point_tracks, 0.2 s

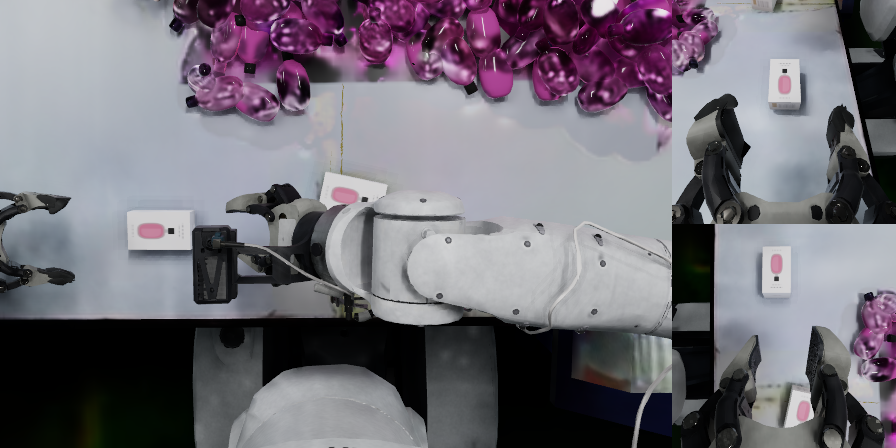R -99 6 735, -70 -8 71, 0 -99 -12, 44. L -309 16 777, 92 -5 40, 1 99 10, 75. Camera 863, -1 12 -99
0: (319.6, 240.5, 0.650)
1: (245.0, 258.7, 0.739)
2: (243.8, 199.9, 0.732)
10: (-53.5, 245.3, 0.729)
11: (68.5, 279.2, 0.782)
12: (64.0, 197.0, 0.772)

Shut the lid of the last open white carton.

0: (319.6, 240.7, 0.650)
1: (245.0, 258.8, 0.739)
2: (243.8, 199.8, 0.732)
10: (-58.2, 246.0, 0.723)
11: (65.0, 280.3, 0.775)
12: (60.6, 197.5, 0.765)
